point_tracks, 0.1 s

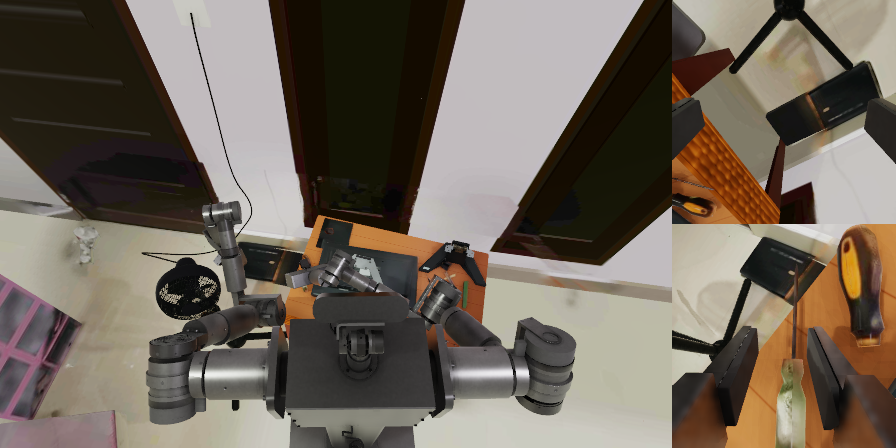R -130 180 1478, -37 5 93, 90 -21 37, 25. L -359 137 1423, 4 55 84, -73 -56 39, 80. Camera 1380, -2 -54 -84
0: (310.7, 275.7, 1.367)
1: (294.6, 274.9, 1.470)
2: (306.1, 271.7, 1.487)
10: (224.7, 245.8, 1.322)
11: (224.9, 254.6, 1.442)
12: (242.9, 271.5, 1.403)

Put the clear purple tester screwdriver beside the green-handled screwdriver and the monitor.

0: (311.8, 275.8, 1.355)
1: (295.6, 275.0, 1.458)
2: (307.2, 271.9, 1.475)
10: (224.6, 245.8, 1.322)
11: (224.8, 254.6, 1.442)
12: (242.8, 271.5, 1.403)
